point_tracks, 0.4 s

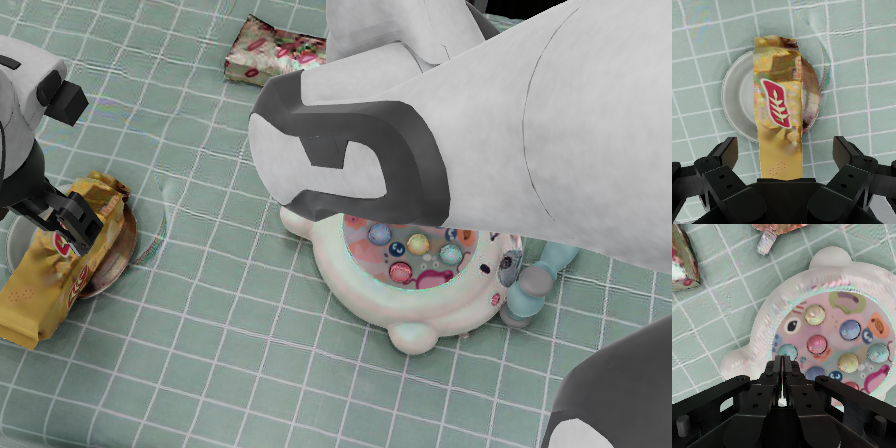R 34 -54 844, -1 41 91, 77 59 -26, 1. L -279 3 805, 1 43 90, 91 37 -19, 85. Camera 842, 0 -43 -90
0: (376.6, 105.9, 0.735)
1: (361.8, 164.2, 0.847)
2: (378.5, 176.5, 0.841)
10: (-4.1, 163.9, 0.697)
11: (89.7, 247.4, 0.795)
12: (-3.3, 206.5, 0.814)

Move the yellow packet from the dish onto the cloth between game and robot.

0: (387.0, 99.5, 0.720)
1: (372.6, 163.4, 0.830)
2: (388.7, 174.7, 0.825)
10: (-0.6, 162.4, 0.704)
11: (91.4, 244.5, 0.803)
12: (-1.7, 204.5, 0.822)
